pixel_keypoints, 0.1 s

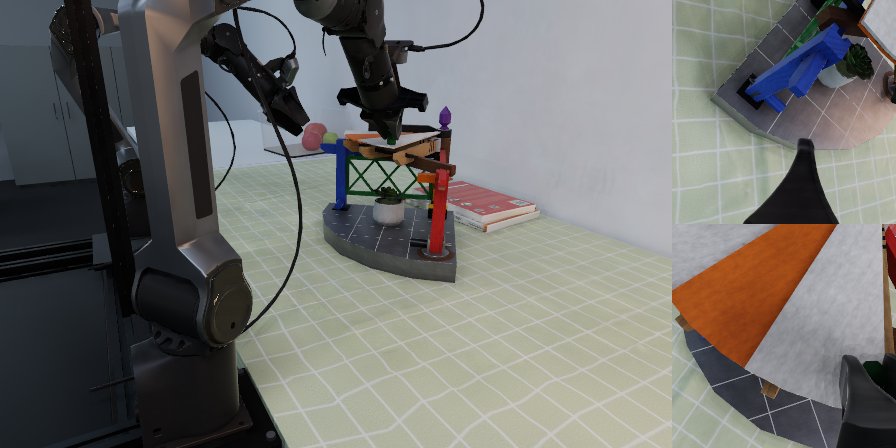R 92 -156 745, 32 52 79, 86 19 -47, 14. L -74 -202 903, 69 72 9, 30 -17 -94, 49. Camera 337, 0 -94 -34

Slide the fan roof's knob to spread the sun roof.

R550276479562361478577364479 L422285500468340497460361503
